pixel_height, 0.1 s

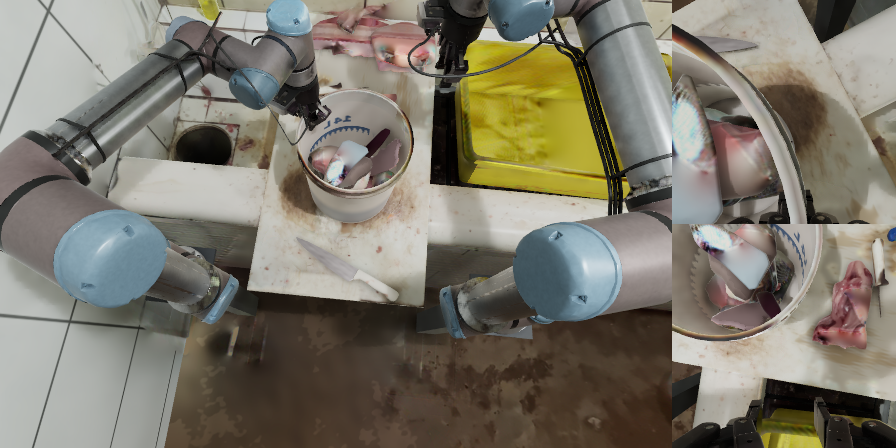R 241 690 563, 0 100 -5, -5 5 100, 46. L -58 831 528, 7 100 -5, -83 9 55, 11. Camera 1063, 1 95 30, 100 -1 0

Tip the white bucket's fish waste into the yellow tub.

R441074370500501501499 L310124231500500500489
